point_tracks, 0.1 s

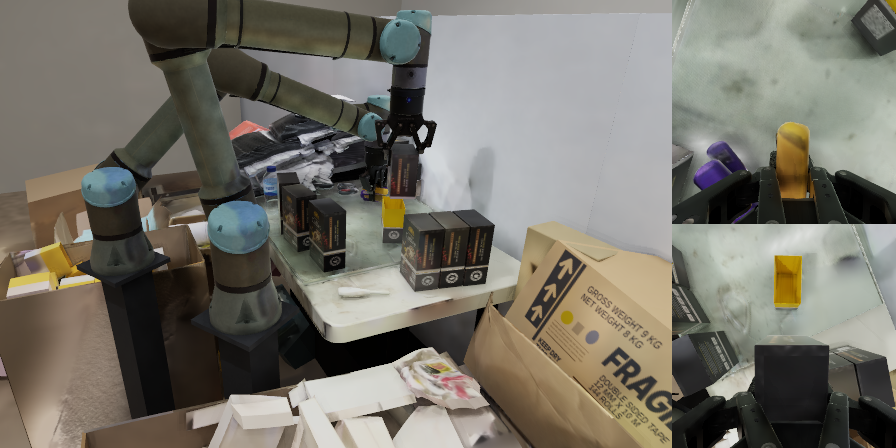R 158 -148 1099, -1 92 40, 100 2 -2, 59. L 128 -91 1537, -1 92 40, -71 27 -65, 26. Camera 569, 1 -92 -40
0: (406.3, 109.9, 1.051)
1: (385.9, 161.1, 1.100)
2: (419.6, 161.6, 1.099)
10: (376.3, 161.2, 1.489)
11: (370.0, 198.1, 1.522)
12: (379.2, 194.8, 1.552)

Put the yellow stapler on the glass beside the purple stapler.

0: (406.3, 109.9, 1.051)
1: (394.6, 161.2, 1.100)
2: (410.9, 161.5, 1.099)
10: (376.6, 167.4, 1.501)
11: (373.0, 202.9, 1.543)
12: (376.8, 201.4, 1.556)
